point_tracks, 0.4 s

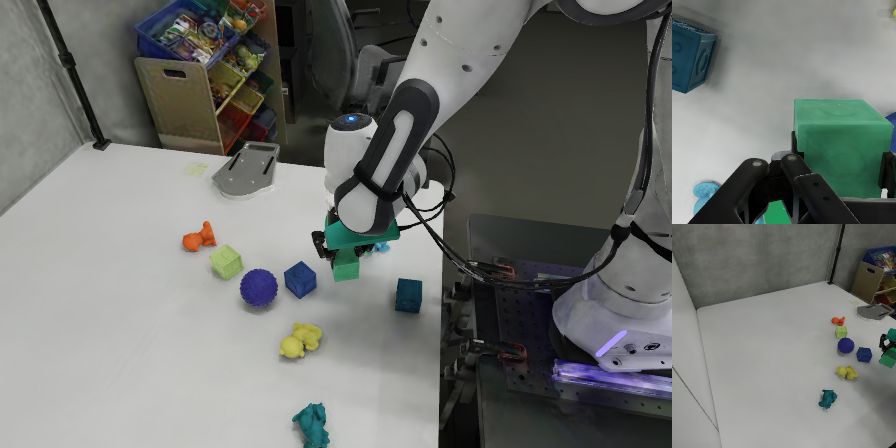R 18 83 925, -2 74 67, -98 13 -16, 49. Camera 813, 0 -72 -70
0: (346.2, 221.2, 0.844)
1: (359.7, 259.8, 0.931)
2: (329.0, 264.3, 0.920)

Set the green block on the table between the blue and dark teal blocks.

0: (355.0, 244.3, 0.884)
1: (358.7, 280.7, 0.967)
2: (346.3, 281.3, 0.965)
